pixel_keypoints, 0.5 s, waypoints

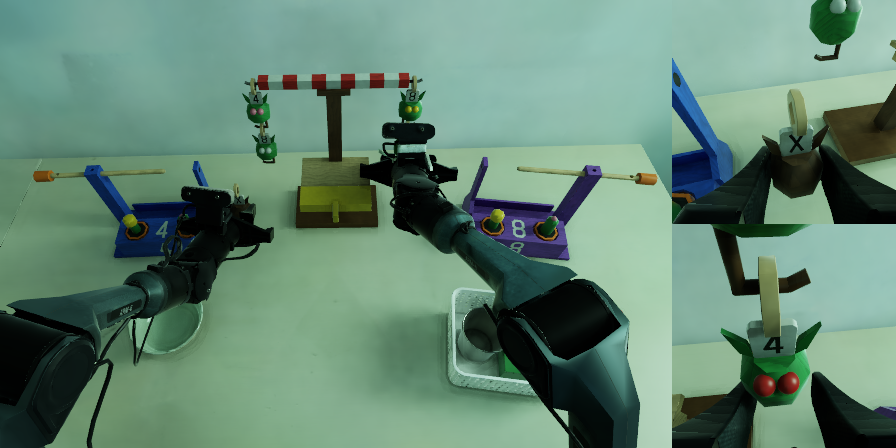R 128 -117 816, 8 -40 91, 100 5 -6, 43. L -174 -26 804, 18 -48 86, 98 13 -13, 37. Camera 766, -2 -56 -83

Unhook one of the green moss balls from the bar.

R572436504547405503584407504 L338572432384540459359536457
